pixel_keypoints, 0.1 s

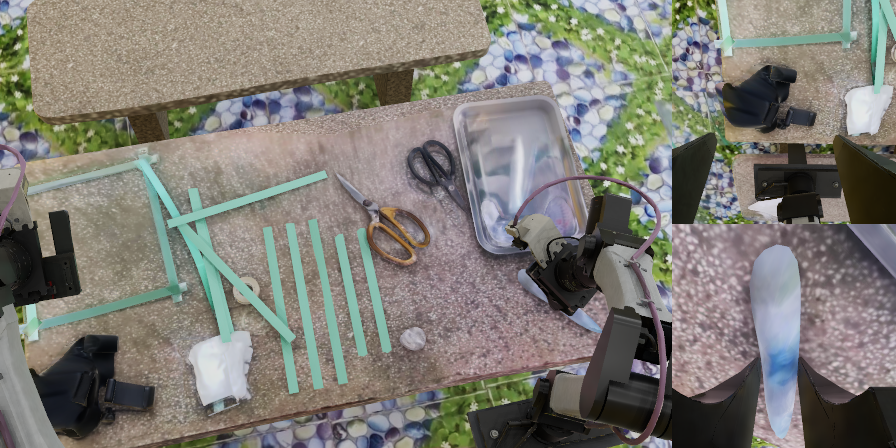R 367 121 1247, -22 21 95, 68 -67 30, 27. L -377 75 947, -11 -7 99, 98 -17 10, 87. Camera 1212, 0 -40 -92

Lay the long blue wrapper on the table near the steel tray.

R761596501717615504723602498
